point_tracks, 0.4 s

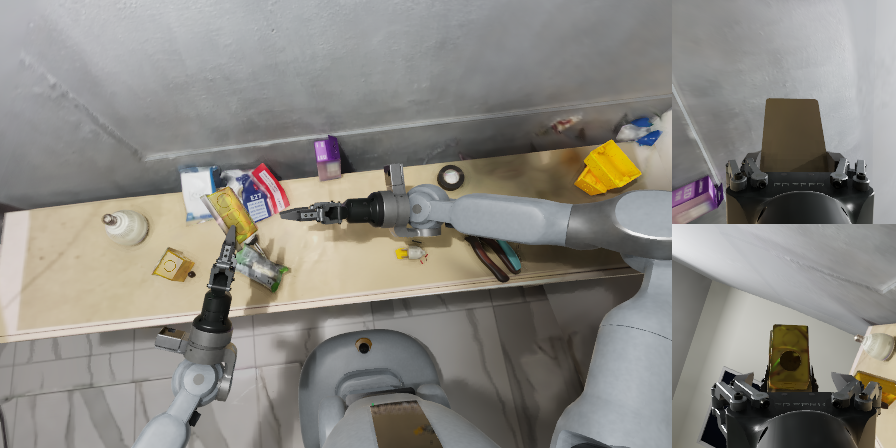R -102 -18 682, -98 5 -17, -18 -8 98, 92. L -189 7 668, 22 -98 -2, 20 7 -98, 73. Camera 906, -3 -26 -97
0: (344.1, 211.4, 0.703)
1: (282.7, 216.3, 0.627)
2: (280.8, 212.9, 0.737)
10: (219.7, 291.2, 0.671)
11: (231.2, 230.0, 0.623)
12: (235.2, 226.0, 0.713)

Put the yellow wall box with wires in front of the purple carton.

0: (341.5, 211.0, 0.703)
1: (280.2, 215.9, 0.626)
2: (278.1, 212.6, 0.736)
10: (222.5, 290.7, 0.673)
11: (234.2, 228.8, 0.642)
12: (236.6, 226.3, 0.694)
